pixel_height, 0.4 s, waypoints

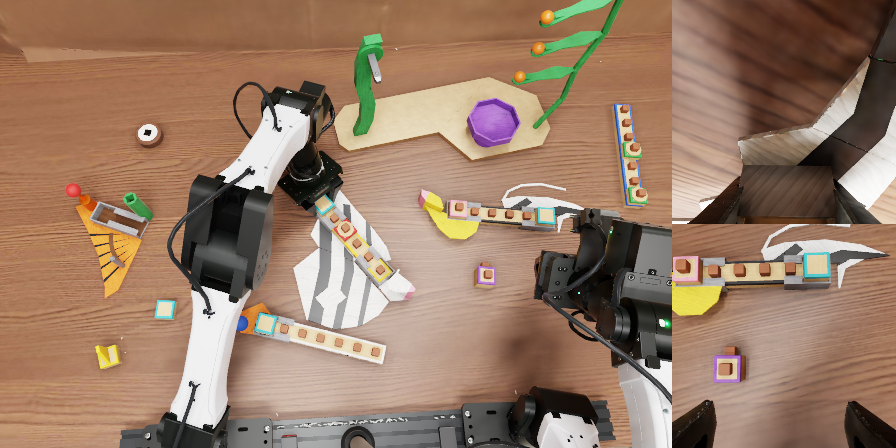R 327 709 191, 5 86 50, 99 1 -11, 63. L -31 870 357, 21 95 -25, 77 0 64, 38. Camera 888, 0 94 34, 100 0 0

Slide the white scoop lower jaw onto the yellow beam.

R562271176498501499501 L320205014501500502525
